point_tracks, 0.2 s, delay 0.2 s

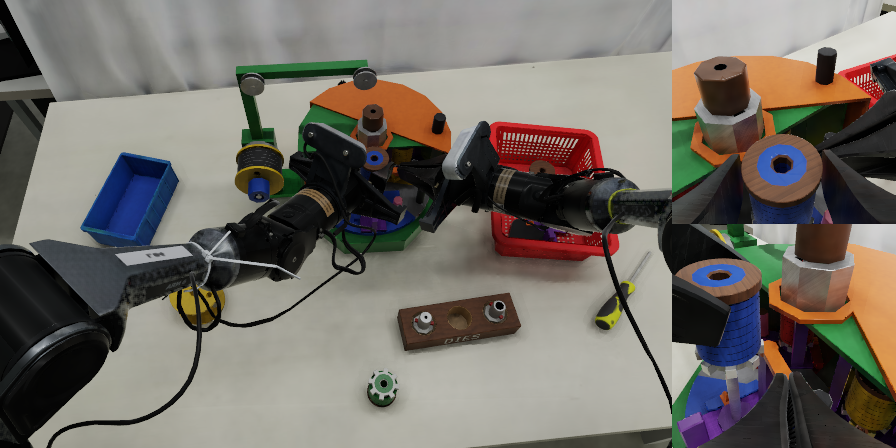R 104 -75 722, -80 -23 55, 51 -75 42, 0. L 49 -82 684, 53 -48 70, 83 46 -32, 39. Camera 716, -2 -51 -86
0: (489.6, 187.9, 0.655)
1: (405.5, 176.5, 0.717)
2: (411.8, 166.8, 0.726)
10: (323.5, 204.2, 0.600)
11: (391.0, 173.3, 0.674)
12: (353.7, 154.8, 0.693)

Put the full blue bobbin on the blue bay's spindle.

0: (489.7, 187.9, 0.655)
1: (405.5, 176.5, 0.717)
2: (411.8, 166.7, 0.726)
10: (324.5, 207.7, 0.604)
11: (387.8, 176.8, 0.681)
12: (356.9, 161.7, 0.697)
